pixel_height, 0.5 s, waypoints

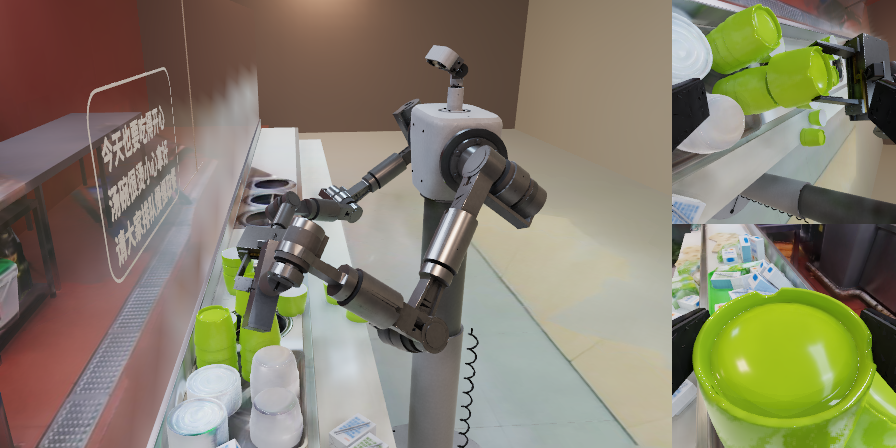R -203 601 1228, -23 39 -89, -97 0 25, 83. L -172 535 1034, -29 52 80, 20 -79 58, 94. Camera 989, 0 34 94, 100 0 0

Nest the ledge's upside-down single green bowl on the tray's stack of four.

R258299336499500499459 L256291456500500500501
